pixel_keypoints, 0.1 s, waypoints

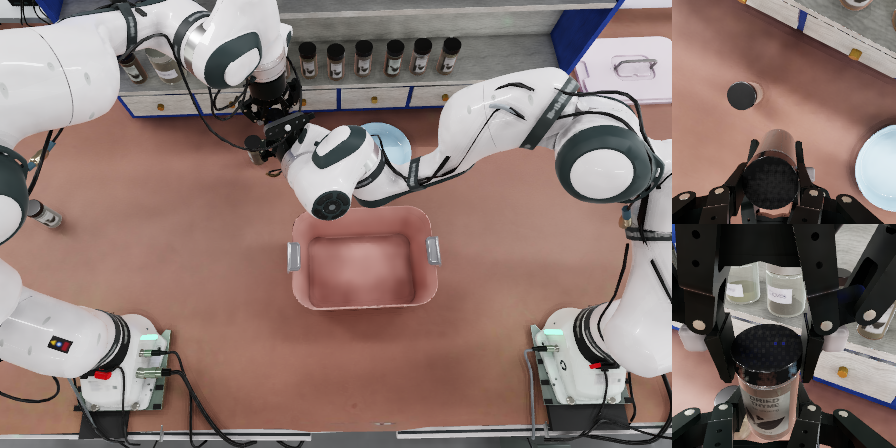R -139 -224 1011, -38 -55 74, 89 -42 15, 43. L -137 -238 960, 0 35 94, 89 -43 16, 45. Camera 1045, -1 -35 -94

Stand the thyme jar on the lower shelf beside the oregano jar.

R459392497439363500447358495 L432293502456334503423355500
